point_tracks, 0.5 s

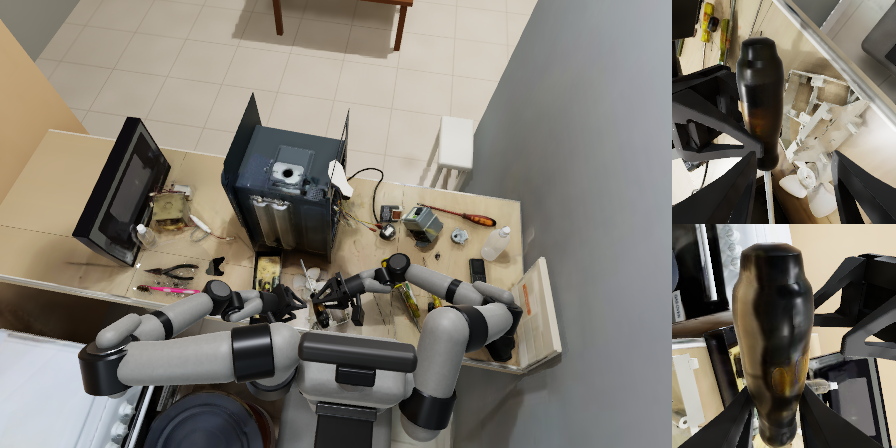R -49 215 1131, -91 41 5, -31 -60 -74, 26. L -101 227 1088, 68 28 68, -64 69 34, 44. Camera 1242, 2 -46 -89
0: (358.2, 284.8, 1.126)
1: (321.0, 306.2, 1.148)
2: (315.3, 298.5, 1.114)
10: (261.5, 303.2, 1.006)
11: (290.6, 317.7, 1.099)
12: (305.2, 302.6, 1.077)

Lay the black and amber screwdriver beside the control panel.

0: (358.2, 284.8, 1.126)
1: (319.4, 304.1, 1.139)
2: (317.0, 300.8, 1.124)
10: (267.1, 304.5, 1.004)
11: (297.5, 319.3, 1.093)
12: (312.1, 304.9, 1.067)
